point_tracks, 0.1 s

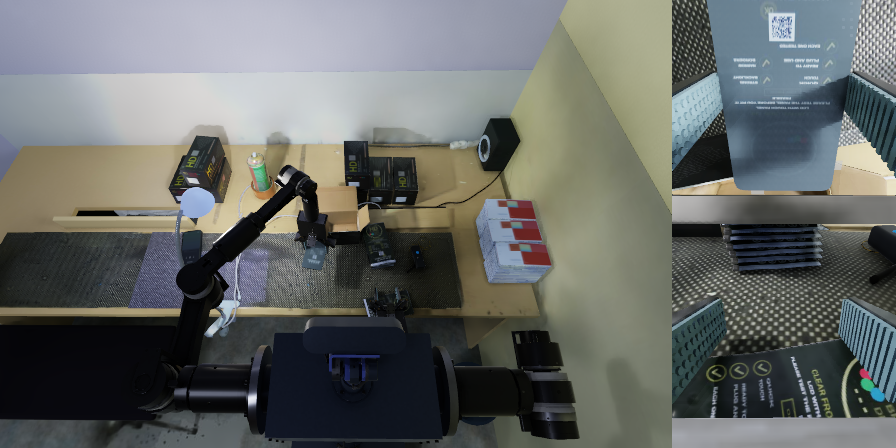R 187 248 1349, 0 -60 80, 100 -3 -2, 70. L -70 88 1307, 2 53 85, -98 -16 12, 73. Camera 1300, -2 -53 -85
0: (390.2, 316.6, 1.253)
1: (374.2, 291.1, 1.350)
2: (398.3, 290.5, 1.348)
10: (314.2, 231.4, 1.205)
11: (304.0, 246.4, 1.312)
12: (329.1, 250.8, 1.301)

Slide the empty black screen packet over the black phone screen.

0: (390.4, 316.8, 1.253)
1: (374.4, 291.3, 1.350)
2: (398.7, 290.8, 1.348)
10: (314.2, 231.4, 1.205)
11: (304.6, 246.4, 1.312)
12: (328.7, 250.6, 1.301)
